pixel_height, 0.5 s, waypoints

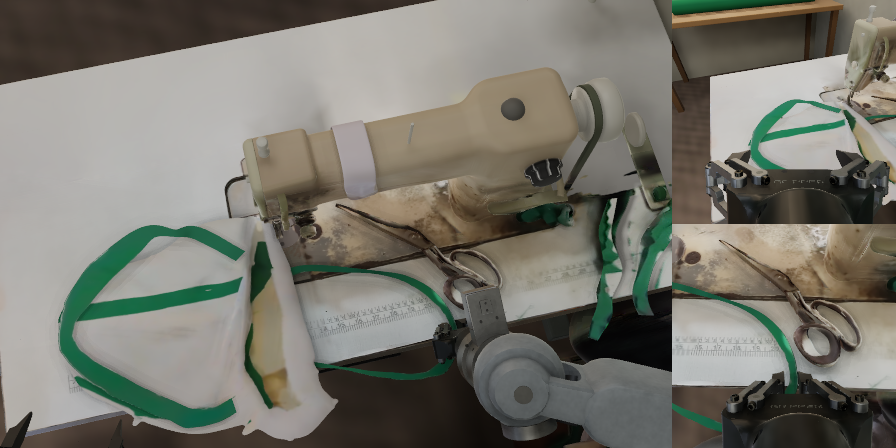R 159 1148 260, -10 91 41, 97 0 24, 16. L -295 970 113, 5 58 81, 100 2 -8, 102. Camera 1162, 0 94 34, 100 0 0

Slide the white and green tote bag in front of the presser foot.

R459340014500500500484
